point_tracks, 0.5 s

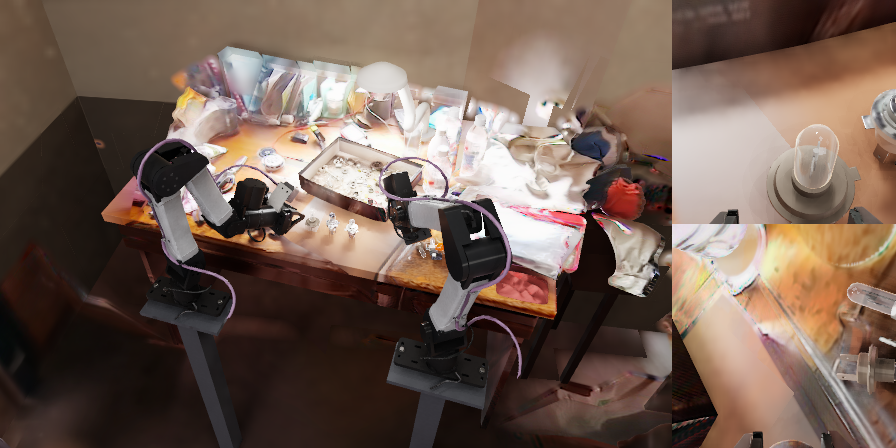R 208 0 1340, 31 8 95, 31 93 -18, 16. L -109 -28 1441, 69 -8 72, 65 50 -58, 31. Camera 1038, 0 -73 -68
0: (409.3, 219.9, 1.227)
1: (415.3, 217.4, 1.344)
2: (419.9, 230.6, 1.337)
10: (261.5, 216.8, 1.355)
11: (302.0, 218.5, 1.426)
12: (290.8, 209.5, 1.456)

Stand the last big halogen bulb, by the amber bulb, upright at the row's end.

0: (392.2, 225.8, 1.250)
1: (397.7, 212.9, 1.364)
2: (405.2, 221.0, 1.362)
10: (250.0, 202.5, 1.354)
11: (297.0, 203.6, 1.386)
12: (290.3, 192.1, 1.421)
